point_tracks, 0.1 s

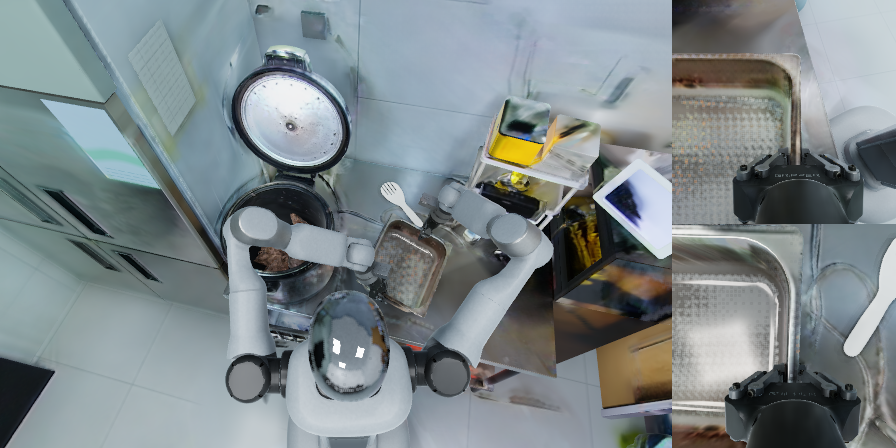R 330 52 1452, -18 46 87, 43 -76 49, 11. L 180 273 1310, 40 61 69, -42 79 -46, 12. Camera 1374, -2 -52 -85
0: (432.0, 223.3, 1.347)
1: (418.4, 240.3, 1.444)
2: (421.0, 234.1, 1.459)
10: (375.7, 283.9, 1.228)
11: (384.9, 304.7, 1.303)
12: (388.1, 296.7, 1.318)

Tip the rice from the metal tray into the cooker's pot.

0: (430.0, 226.0, 1.363)
1: (419.4, 242.8, 1.461)
2: (420.8, 238.8, 1.471)
10: (379.3, 290.7, 1.242)
11: (391.6, 309.5, 1.315)
12: (393.4, 304.5, 1.324)
